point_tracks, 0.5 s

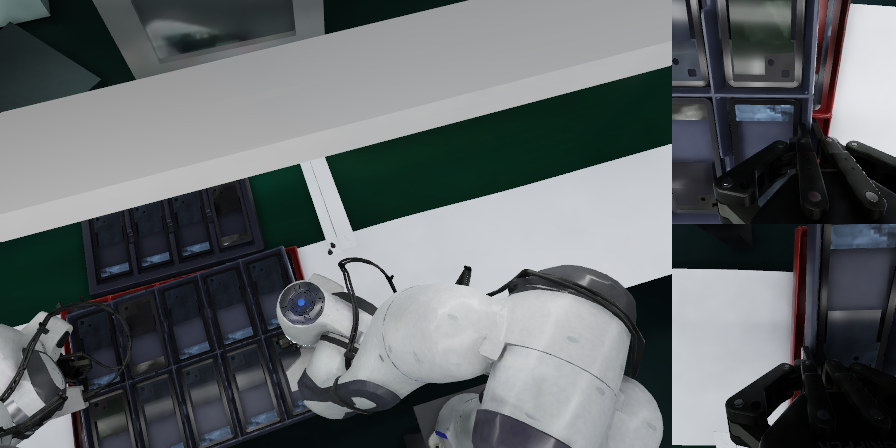R -49 238 1145, 1 35 94, -95 28 -10, 8. L -522 310 1118, 3 39 92, -94 32 -11, 8. Camera 1213, 0 -37 -93
0: (308.7, 329.5, 1.033)
1: (318.7, 337.6, 1.146)
2: (305.4, 341.8, 1.144)
10: (45.5, 369.3, 1.008)
11: (68.9, 380.9, 1.116)
12: (82.9, 376.0, 1.119)

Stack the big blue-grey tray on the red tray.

0: (303.4, 330.2, 1.046)
1: (311.2, 340.1, 1.159)
2: (301.9, 342.8, 1.157)
10: (44.9, 358.8, 1.024)
11: (68.7, 368.3, 1.135)
12: (78.6, 365.5, 1.137)
